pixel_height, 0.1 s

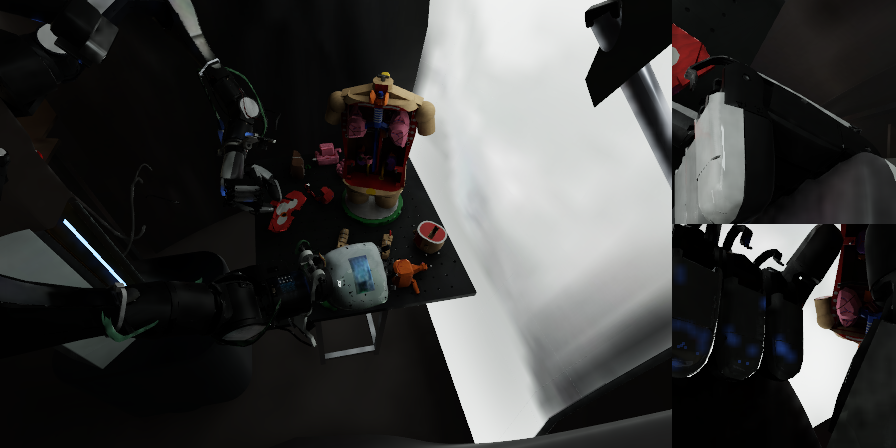R 5 496 335, -8 28 96, -99 4 -10, 17, tips 52 100 72, 53 58 77, 28 80 14, 41 79 -2, 54 79 -14. L -158 574 559, 45 88 -17, -39 2 -92, 14, tips 39 -93 72, 38 -52 74, 23 -73 15, 37 -72 0, 52 -72 -12. Camera 630, -1 76 65, 100 2 0

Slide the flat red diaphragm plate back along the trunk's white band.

R343263134500500500506t500500500i500500500 L284210059501490497486t500500500l500500500
